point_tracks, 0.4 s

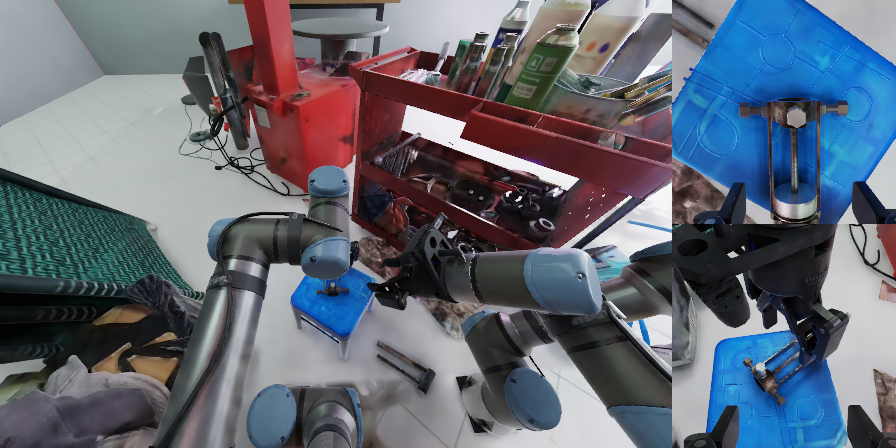R 99 115 502, -56 14 81, 60 -60 52, 73. L -12 120 633, -1 65 76, -100 3 -4, 73. Camera 893, 0 -66 -75
0: (426.7, 277.3, 0.404)
1: (368.7, 289.9, 0.478)
2: (389.2, 260.4, 0.526)
10: (331.5, 241.1, 0.541)
11: (315.7, 266.4, 0.631)
12: (348.0, 265.1, 0.634)

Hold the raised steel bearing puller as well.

0: (426.7, 277.2, 0.404)
1: (368.8, 289.7, 0.478)
2: (389.2, 260.4, 0.526)
10: (331.3, 233.9, 0.520)
11: (314.9, 261.1, 0.610)
12: (348.4, 259.8, 0.613)
